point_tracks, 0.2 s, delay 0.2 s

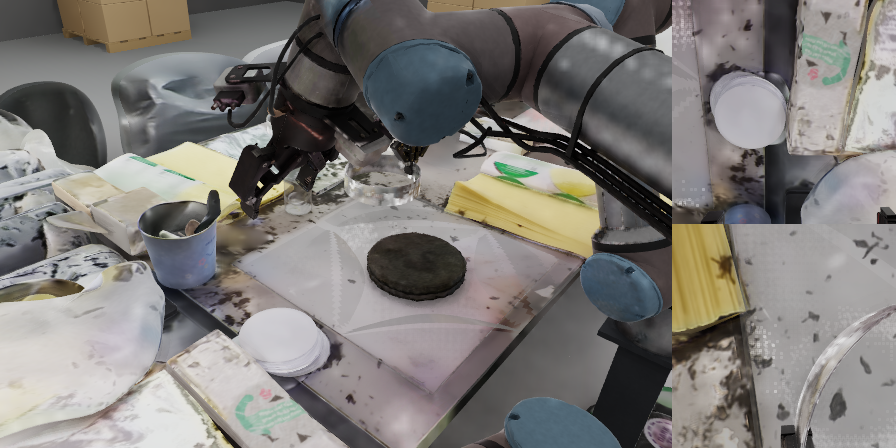R 188 -140 1344, -1 86 52, -79 31 -52, 4. L -73 -31 640, -34 62 71, -65 39 -65, 88. Camera 669, 1 -86 -52
0: (413.6, 124.5, 1.282)
1: (412.9, 168.0, 1.350)
2: (406.1, 170.4, 1.338)
10: (304.9, 124.4, 0.556)
11: (241.9, 215.3, 0.605)
12: (306.2, 184.0, 0.676)

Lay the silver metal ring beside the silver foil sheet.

0: (446.0, 108.1, 1.399)
1: (443.5, 149.1, 1.466)
2: (438.5, 150.8, 1.456)
10: (304.9, 124.4, 0.555)
11: (241.8, 215.3, 0.605)
12: (306.2, 183.9, 0.675)
